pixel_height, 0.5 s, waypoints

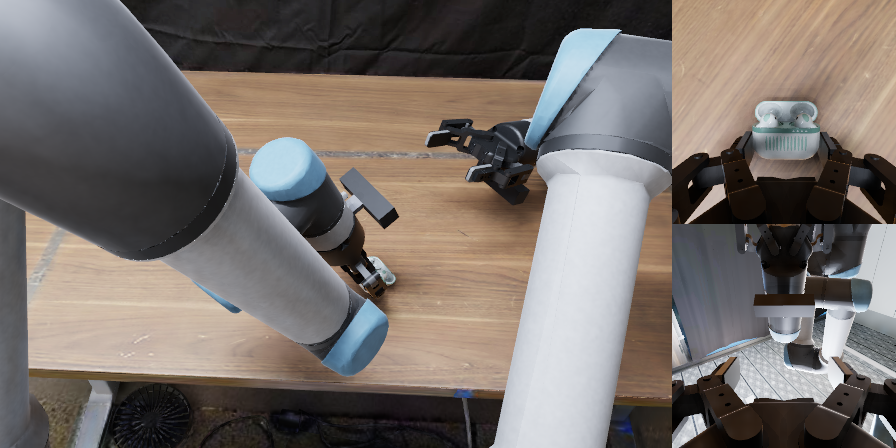R 159 535 638, -81 -29 -52, 54 0 -84, 78. L 40 698 561, 34 92 22, 54 0 -84, 57. Camera 723, 0 72 69, 100 0 0

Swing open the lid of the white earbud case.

R452156188500500500501 L364276021500500500460
